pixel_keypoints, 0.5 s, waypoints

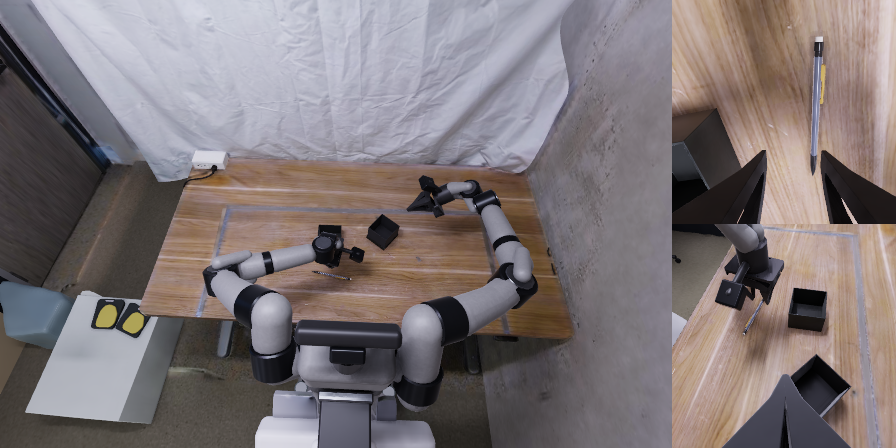R 238 -48 1128, -83 38 40, -12 -84 53, 0. L -14 132 1244, 2 53 85, -24 82 -51, 38. Camera 1196, -1 -53 -85

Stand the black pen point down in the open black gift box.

R610455500 L496546508494583505499557509
